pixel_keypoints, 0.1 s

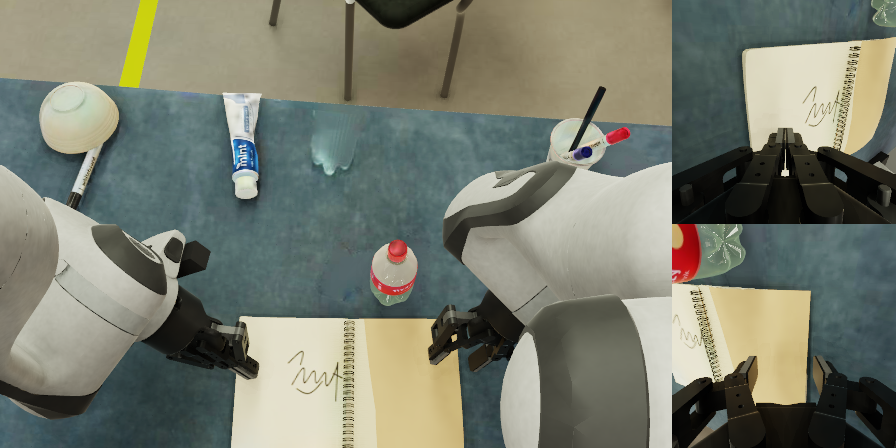R 151 163 981, -43 55 71, 90 22 38, 50. L -113 175 981, 60 53 60, 79 -25 -56, 1. Camera 1008, 0 -41 -91

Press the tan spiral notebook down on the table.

R676629512595690512646702513 L345646512421706511412709509
